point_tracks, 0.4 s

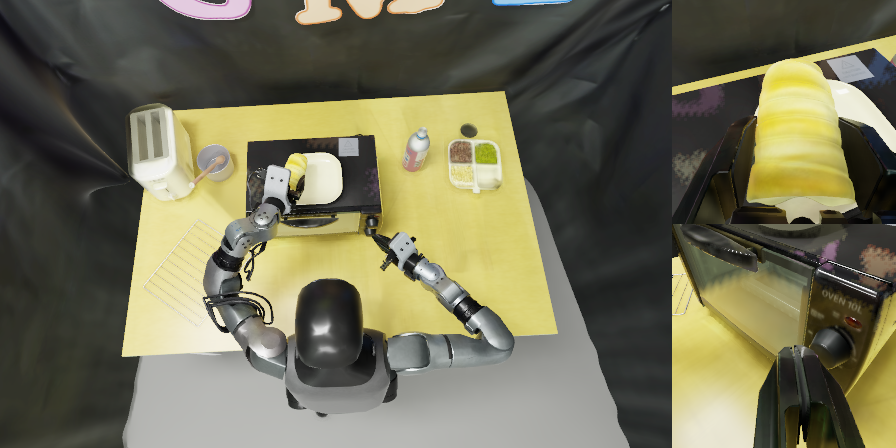R 103 35 1016, -71 -52 48, 68 -69 25, 0. L -104 -115 950, 29 -70 66, 95 29 -11, 49. Camera 1149, -1 -34 -94
0: (414.3, 264.6, 0.958)
1: (374.0, 240.7, 1.013)
2: (379.1, 235.2, 1.018)
10: (272.7, 209.4, 0.871)
11: (305.9, 179.6, 0.946)
12: (278.8, 171.6, 0.954)

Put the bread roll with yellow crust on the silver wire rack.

0: (414.4, 264.5, 0.958)
1: (374.1, 240.6, 1.013)
2: (379.2, 235.1, 1.018)
10: (271.8, 208.5, 0.871)
11: (303.9, 176.8, 0.942)
12: (281.0, 170.3, 0.950)
